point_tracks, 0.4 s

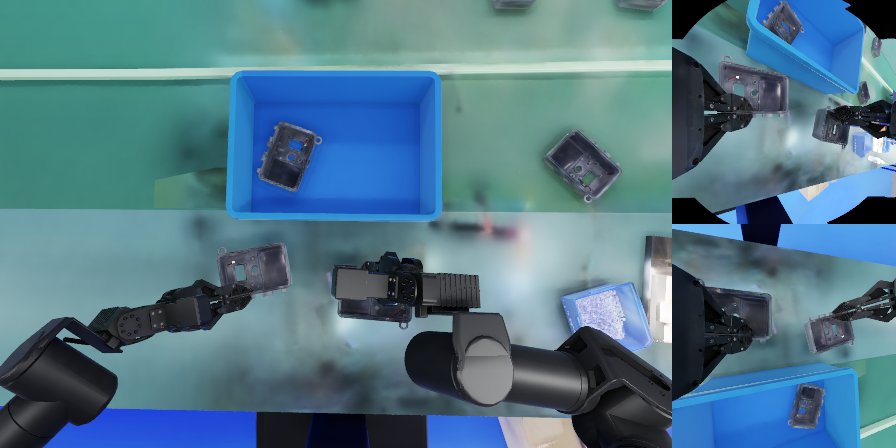R 59 90 744, -31 5 95, 8 -99 8, 4. L -180 140 778, 61 -5 79, 19 98 -9, 4. Camera 881, -3 -7 -100
0: (396.0, 276.8, 0.630)
1: (366.5, 278.1, 0.743)
2: (367.4, 265.4, 0.745)
10: (190.4, 308.1, 0.683)
11: (246.4, 300.7, 0.777)
12: (244.3, 288.6, 0.779)

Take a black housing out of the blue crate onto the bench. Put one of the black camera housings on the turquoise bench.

0: (394.6, 286.1, 0.645)
1: (366.0, 285.1, 0.758)
2: (366.5, 274.7, 0.759)
10: (202.8, 302.3, 0.694)
11: (256.2, 296.8, 0.787)
12: (255.1, 286.8, 0.789)
